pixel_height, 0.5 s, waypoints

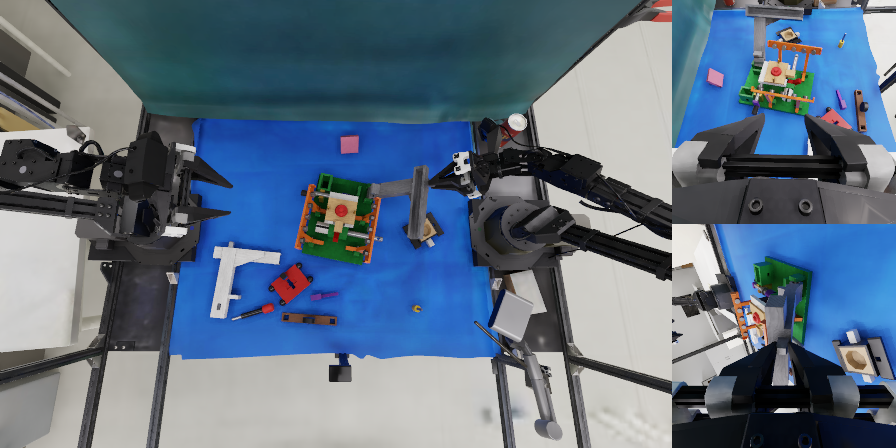R 249 638 233, -81 58 -2, 58 80 -12, 12. L -191 501 153, 81 58 1, 0 1 -100, 45. Camera 801, 2 98 21, 100 -2 0

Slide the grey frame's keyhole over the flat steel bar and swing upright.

R434187158503504502488 L225198300500500500501
